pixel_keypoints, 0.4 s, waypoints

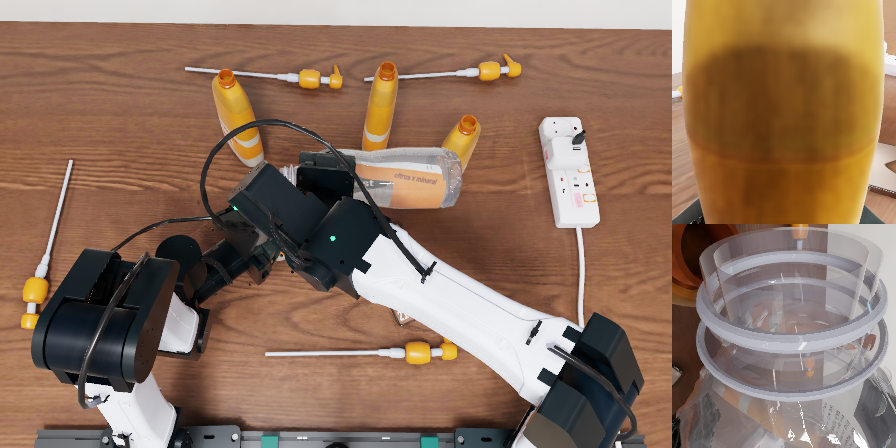R -8 -59 747, 9 -47 88, 6 -88 -48, 69. L -81 -5 865, 74 -56 38, 67 70 -26, 38. Camera 916, 2 -36 -93

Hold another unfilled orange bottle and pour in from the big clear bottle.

R479491500499446482496396506 L384564500451502506443489494
